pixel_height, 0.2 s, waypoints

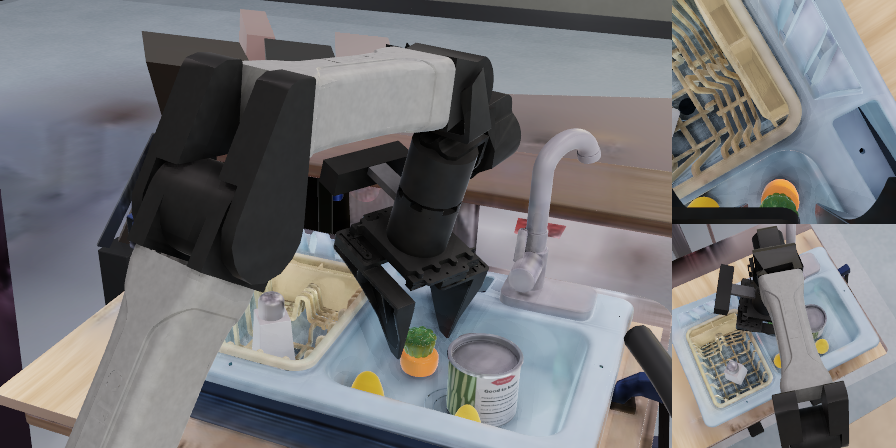R 83 455 687, -18 96 23, 81 1 59, 59. Camera 520, 0 44 90, 100 0 0

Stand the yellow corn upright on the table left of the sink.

R421326078502501499499
